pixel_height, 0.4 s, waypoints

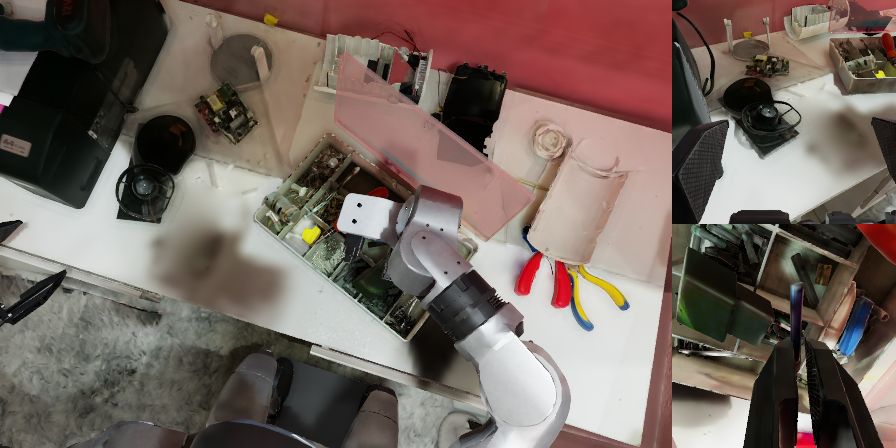R 85 678 142, -6 100 6, 30 -4 95, 5. L -352 597 119, 67 28 69, 72 -2 -69, 82. Camera 760, 0 97 25, 100 0 0

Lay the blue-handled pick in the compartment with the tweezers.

R411276083497418499495 L034251163
